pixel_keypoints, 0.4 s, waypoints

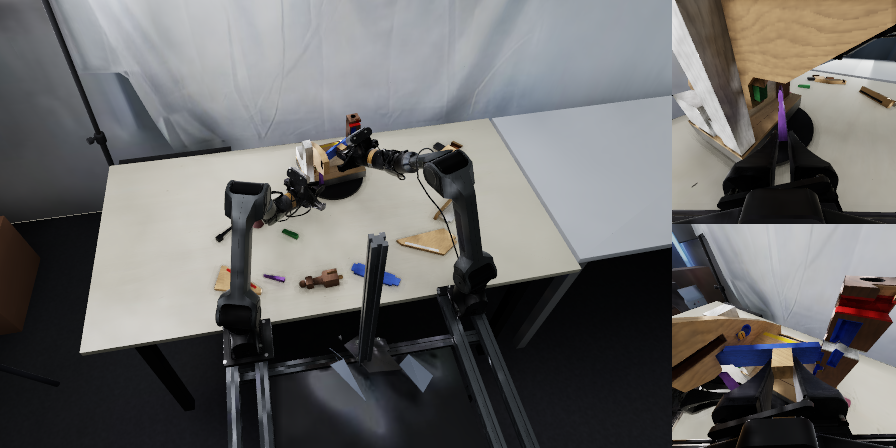R 21 -225 1464, -68 -26 69, 68 -57 46, 22. L -52 -121 1489, 65 -38 66, 74 53 -42, 10. Camera 1146, 0 -63 -78

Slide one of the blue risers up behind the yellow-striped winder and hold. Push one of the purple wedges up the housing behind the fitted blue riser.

R534402500503396502510389498 L457461500486443502481439499
